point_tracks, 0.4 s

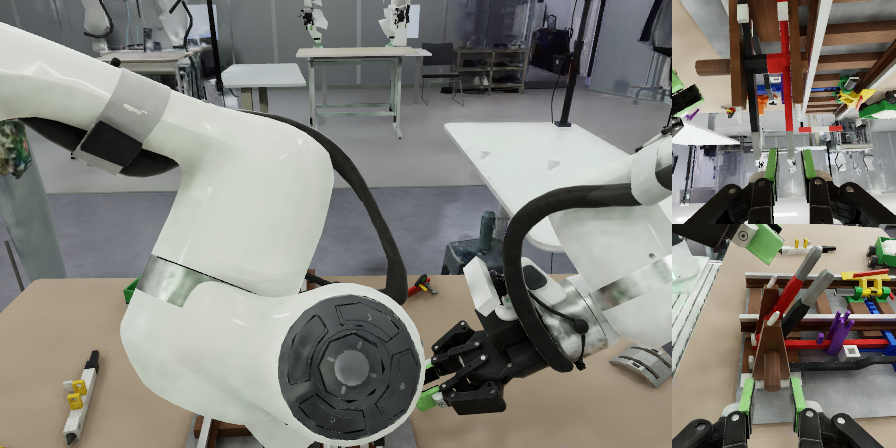R 106 208 619, -86 48 19, -4 -44 90, 29. L -7 140 575, -4 22 97, -100 3 -5, 20. Camera 557, -1 -90 -43
0: (509.1, 348.8, 0.596)
1: (424.4, 404.9, 0.597)
2: (416.7, 375.9, 0.641)
10: (333.5, 346.4, 0.458)
11: (312.9, 344.8, 0.574)
12: (347.1, 343.5, 0.576)

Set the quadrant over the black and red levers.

0: (513.5, 345.8, 0.599)
1: (434.1, 416.1, 0.582)
2: (419.8, 365.4, 0.662)
10: (327.6, 343.8, 0.460)
11: (308.7, 345.0, 0.575)
12: (342.7, 341.6, 0.577)
